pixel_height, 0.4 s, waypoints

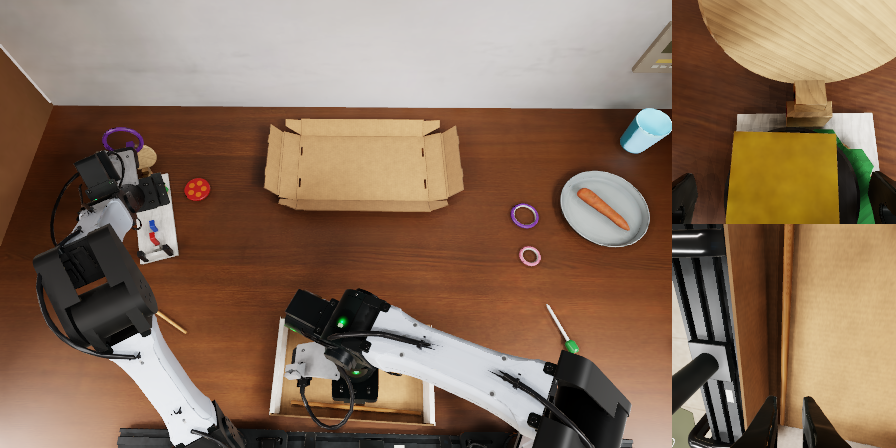R 20 756 60, -1 97 -25, 5 25 97, 14. L -442 839 475, -17 76 62, 96 0 27, 83. Camera 868, -1 91 42, 100 1 0

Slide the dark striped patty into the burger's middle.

R354385113500501499499 L143191027500501500495
